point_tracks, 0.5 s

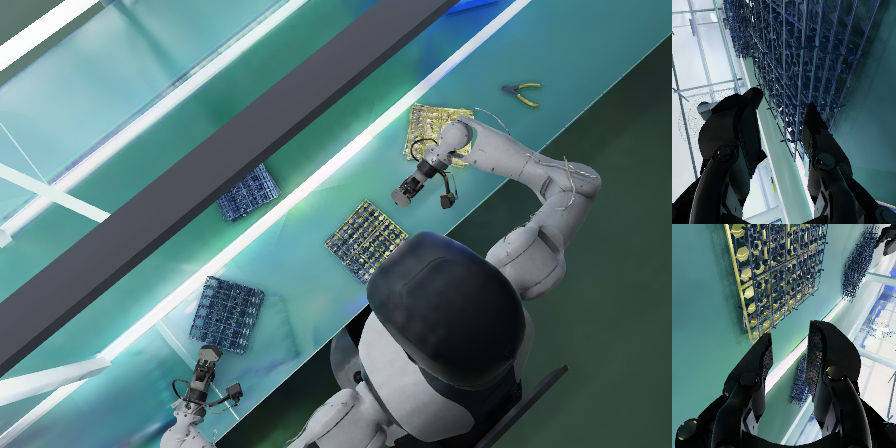R 185 -68 1320, -56 70 43, -37 26 -89, 25. L -350 362 1291, 23 -83 51, -8 50 86, 27. Camera 1394, 0 -17 -99
0: (426.1, 169.8, 1.268)
1: (401.2, 199.3, 1.341)
2: (397.4, 202.5, 1.300)
10: (197.2, 393.9, 1.230)
11: (214.5, 353.0, 1.311)
12: (212.1, 348.7, 1.271)

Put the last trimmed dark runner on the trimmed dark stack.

0: (426.1, 170.0, 1.268)
1: (401.2, 199.3, 1.341)
2: (397.3, 202.6, 1.300)
10: (183.2, 410.6, 1.133)
11: (203.2, 367.7, 1.224)
12: (200.9, 361.7, 1.186)
